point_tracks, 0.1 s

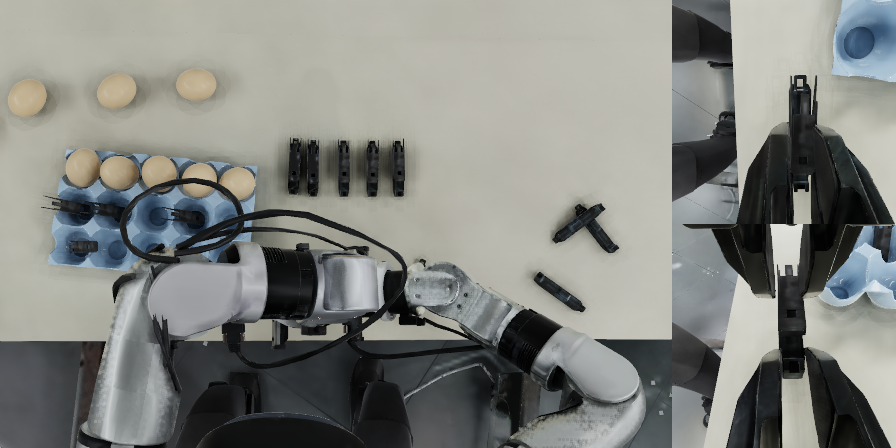R -38 86 820, -93 7 37, -1 -98 18, 13. L -76 83 794, -38 13 91, -1 -99 14, 13. Camera 864, 6 -17 -98
0: (401.2, 292.5, 0.776)
1: (304.6, 310.3, 0.817)
2: (304.5, 282.4, 0.823)
10: (306.1, 292.1, 0.684)
11: (270.5, 281.9, 0.796)
12: (270.5, 310.6, 0.791)

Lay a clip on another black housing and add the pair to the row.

0: (401.2, 292.6, 0.776)
1: (304.5, 304.7, 0.818)
2: (304.5, 287.9, 0.822)
10: (306.0, 290.9, 0.689)
11: (270.7, 286.2, 0.800)
12: (270.7, 303.5, 0.798)
